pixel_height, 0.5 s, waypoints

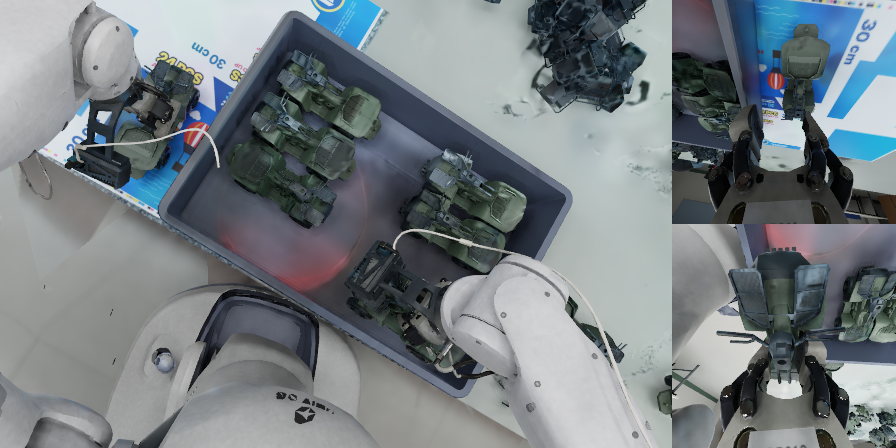R 206 727 -74, -13 99 -7, 62 14 77, 27. L -165 790 208, 11 99 -6, -91 12 40, 56. Camera 956, 14 99 6, 99 -14 0

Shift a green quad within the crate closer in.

R426322230503491493473 L147106149505501508499
